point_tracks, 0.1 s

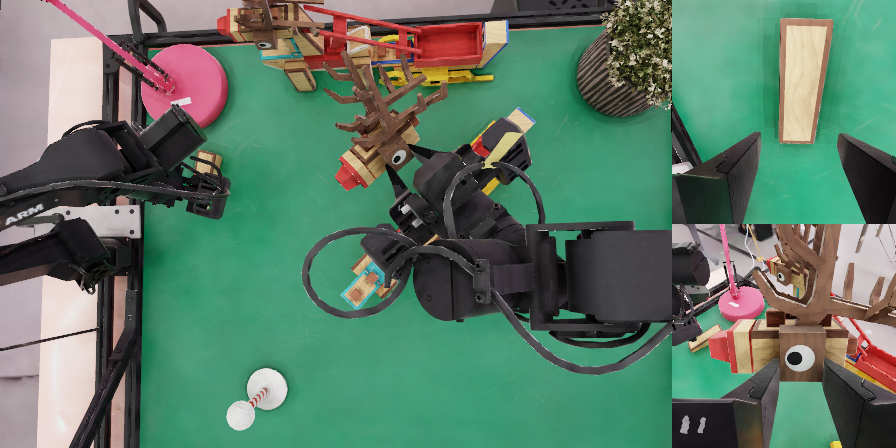R 71 -63 530, -49 -60 63, 75 -66 -5, 25. L -235 -51 805, 13 5 99, 96 25 -14, 49. Camera 822, -13 -5 -99
0: (481.5, 234.2, 0.454)
1: (388.1, 177.9, 0.531)
2: (421.1, 148.7, 0.528)
10: (149.8, 181.6, 0.686)
11: (207.3, 197.1, 0.800)
12: (167.5, 186.7, 0.809)

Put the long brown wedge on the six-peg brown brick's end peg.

0: (481.4, 234.0, 0.454)
1: (393.3, 173.1, 0.531)
2: (415.8, 153.3, 0.529)
10: (152.8, 182.3, 0.692)
11: (209.7, 197.7, 0.806)
12: (169.8, 187.1, 0.816)
